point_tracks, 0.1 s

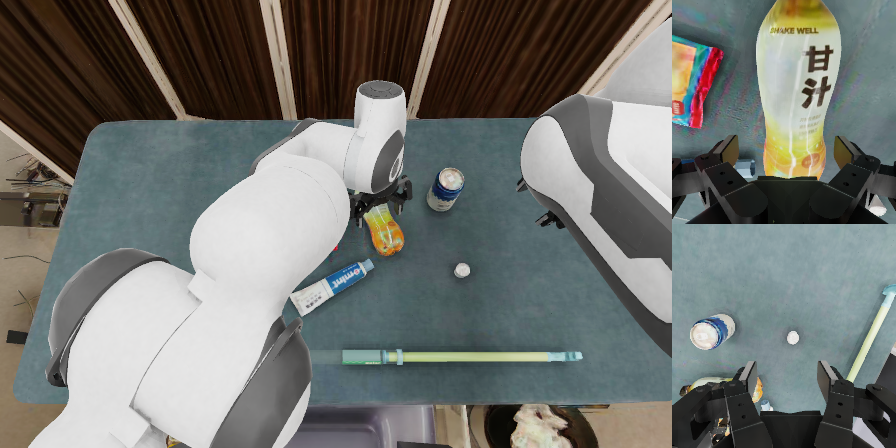R 319 -36 606, 1 38 93, 31 88 -36, 54. L 96 -16 856, 8 60 80, 94 -31 14, 85. Camera 859, -1 -38 -93
0: (579.8, 161.9, 0.494)
1: (524.1, 182.3, 0.619)
2: (547.5, 222.0, 0.592)
10: (379.2, 180.3, 0.760)
11: (399.9, 209.7, 0.863)
12: (356.9, 224.0, 0.848)

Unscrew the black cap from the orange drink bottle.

0: (580.0, 161.8, 0.494)
1: (524.2, 182.1, 0.619)
2: (547.6, 222.0, 0.592)
10: (379.6, 186.1, 0.795)
11: (400.0, 213.3, 0.898)
12: (358.7, 227.4, 0.884)
